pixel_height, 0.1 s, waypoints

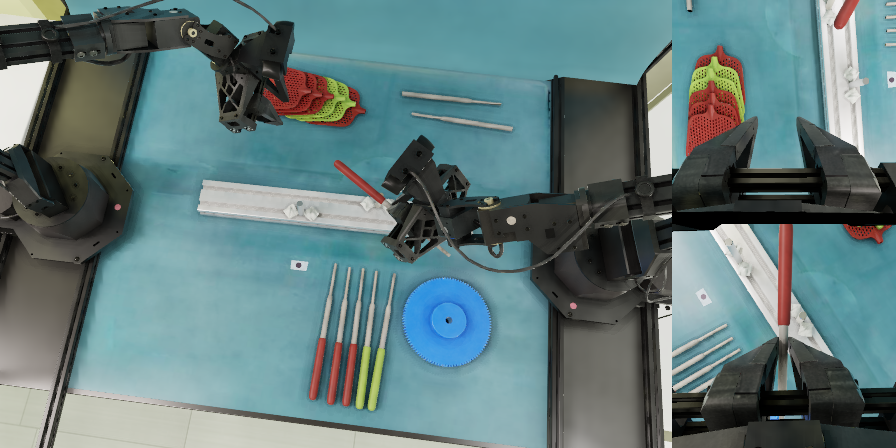R 104 752 251, -46 81 35, 61 0 79, 8. L -80 731 414, 54 84 -10, -20 1 -98, 35. Camera 897, 1 96 29, 100 -1 0

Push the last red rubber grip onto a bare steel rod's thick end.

R405202141501520499492 L272087151497501501501
